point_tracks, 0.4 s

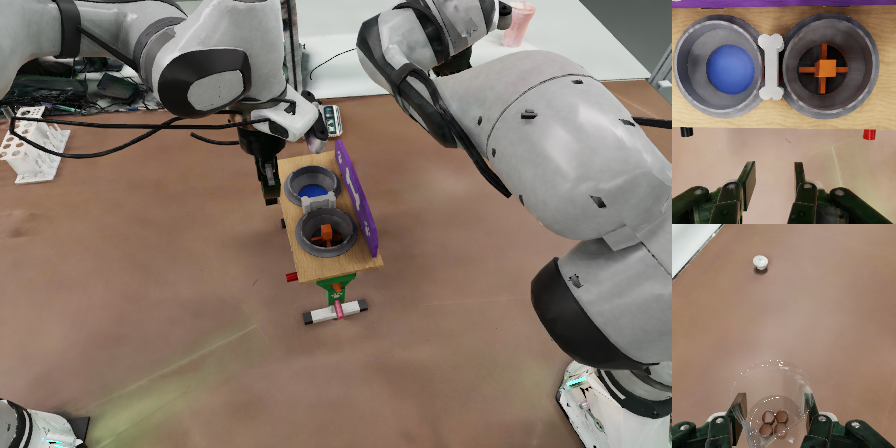R 247 -250 833, 45 34 83, 54 64 -55, 51. L -120 -60 776, -4 61 79, 26 77 -58, 36. Camera 857, 0 -62 -79
0: (449.1, 54.1, 0.734)
1: (451.2, 86.6, 0.853)
2: (477.0, 104.0, 0.813)
10: (263.1, 139.6, 0.681)
11: (272.2, 202.2, 0.759)
12: (266.9, 179.6, 0.792)

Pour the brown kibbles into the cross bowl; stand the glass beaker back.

0: (428.7, 65.4, 0.705)
1: (437.7, 105.7, 0.813)
2: (448.8, 113.9, 0.796)
10: (223.1, 137.4, 0.689)
11: (237.8, 199.6, 0.767)
12: (234.6, 177.6, 0.801)
